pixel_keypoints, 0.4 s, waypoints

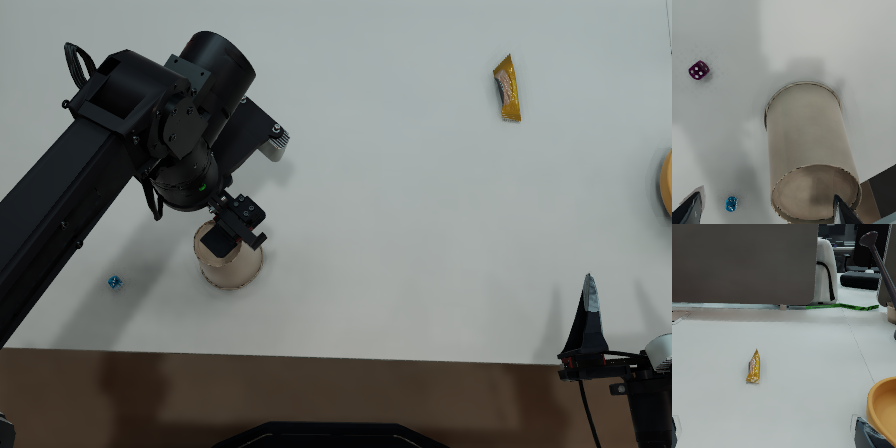R 289 58 638, -8 -96 28, 100 -8 3, 88. L -136 -15 693, -1 28 96, 73 66 -18, 65. Camera 789, 0 -24 -97

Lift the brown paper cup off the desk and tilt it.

R826783500 L353462484403563486352465489
